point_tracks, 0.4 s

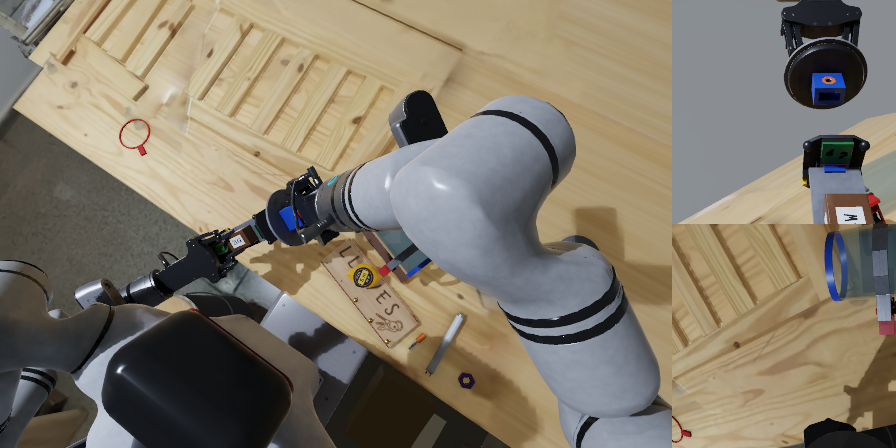R -49 -14 470, -40 4 92, 49 86 18, 32. L -184 35 603, 87 -50 5, 48 86 18, 30. Camera 763, -10 -20 -97
0: (334.7, 205.8, 0.360)
1: (290.3, 197.0, 0.465)
2: (309.4, 229.5, 0.474)
10: (170.7, 278.7, 0.597)
11: (239.0, 256.0, 0.607)
12: (223.8, 232.0, 0.598)

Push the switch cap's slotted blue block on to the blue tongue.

0: (339.3, 201.2, 0.382)
1: (301.3, 203.7, 0.490)
2: (308.3, 215.7, 0.493)
10: (170.7, 278.6, 0.597)
11: (234.5, 248.8, 0.605)
12: (228.4, 239.1, 0.601)
